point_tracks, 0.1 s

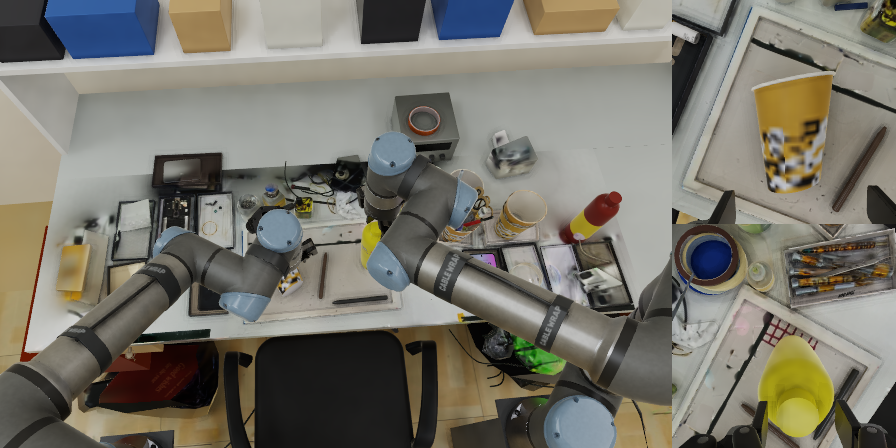R 93 9 1101, 0 41 91, 57 75 -34, 50. L -116 100 1137, -7 29 95, 89 -42 19, 88. Camera 1220, 0 -42 -91
0: (382.6, 203.6, 0.992)
1: (368.7, 216.3, 1.113)
2: (387.5, 239.9, 1.089)
10: (283.4, 255.5, 1.023)
11: (306.3, 257.5, 1.147)
12: (263.8, 278.1, 1.127)

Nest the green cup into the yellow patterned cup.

0: (390.3, 187.0, 0.952)
1: (377.4, 203.7, 1.071)
2: (391.4, 224.2, 1.051)
10: (283.4, 255.4, 1.023)
11: (306.3, 257.4, 1.147)
12: (263.8, 278.0, 1.127)
